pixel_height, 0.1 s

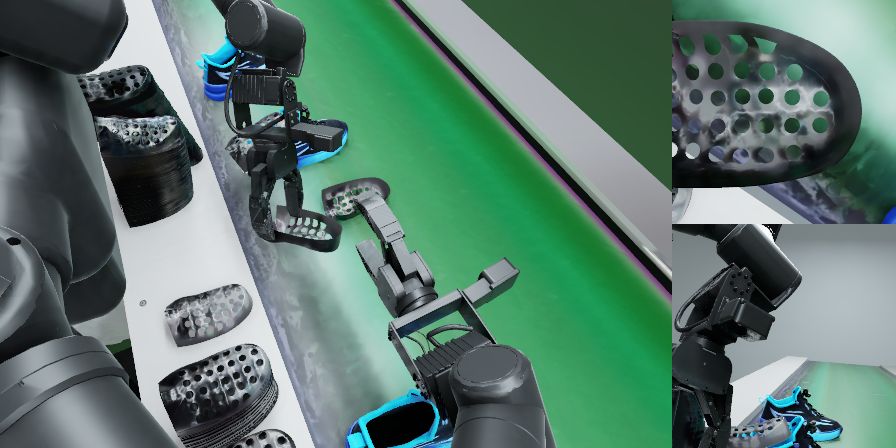R 31 526 399, -43 2 90, 7 100 2, 108. L -95 683 483, 7 89 -45, -42 -38 -82, 87. Camera 793, 0 81 59, 100 0 0

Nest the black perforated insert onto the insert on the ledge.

R354210264501497497499 L283220128483492498473
